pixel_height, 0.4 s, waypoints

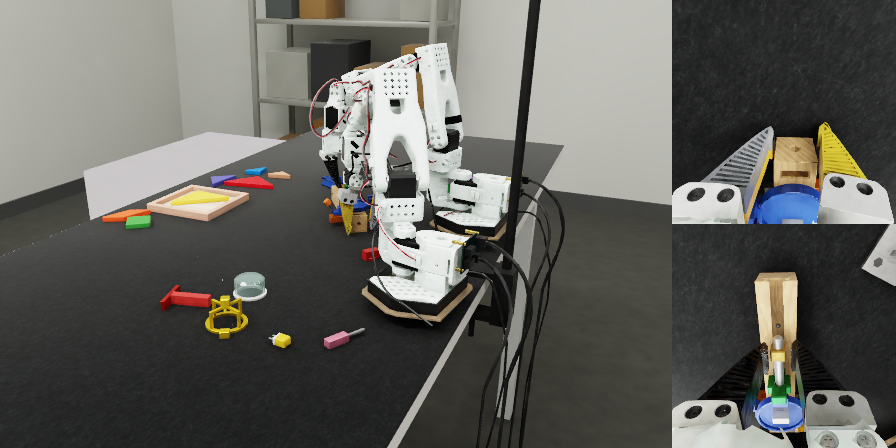R 24 298 994, 0 100 -1, 98 0 18, 10. L 33 324 878, -1 100 -4, -98 -1 -19, 25. Camera 340, 0 35 94, 100 0 0

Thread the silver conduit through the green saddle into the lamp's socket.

R352185042500500500490 L358224014500500500493
